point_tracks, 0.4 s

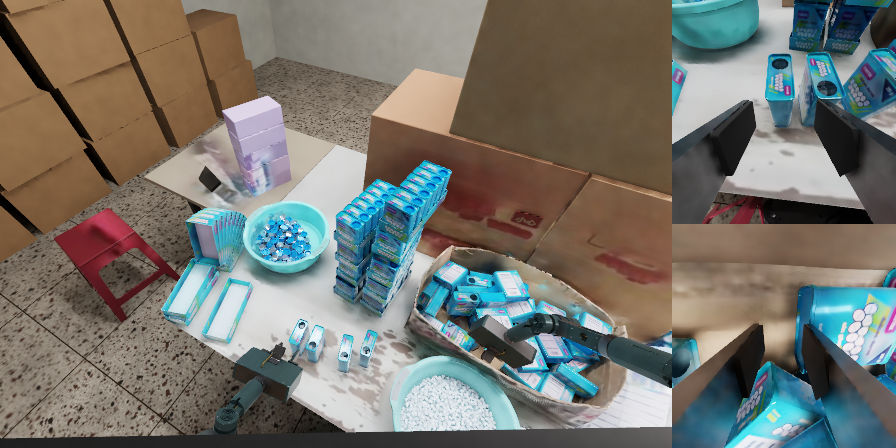R 445 394 991, -16 56 81, -78 -58 24, 30. L -138 365 914, 29 -10 95, 93 28 -25, 47. Base. Camera 1047, 0 -67 -75
0: (502.2, 340.9, 0.894)
1: (486.8, 356.5, 0.985)
2: (472.5, 345.7, 0.997)
10: (266.9, 374.6, 0.800)
11: (298.2, 356.1, 0.906)
12: (277.4, 347.2, 0.923)
base: (0.000, 0.000, 0.000)

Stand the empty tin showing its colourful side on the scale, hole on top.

0: (505.2, 343.7, 0.891)
1: (488.4, 358.5, 0.984)
2: (474.3, 347.5, 0.995)
10: (266.8, 374.6, 0.800)
11: (298.0, 356.1, 0.906)
12: (277.6, 347.3, 0.923)
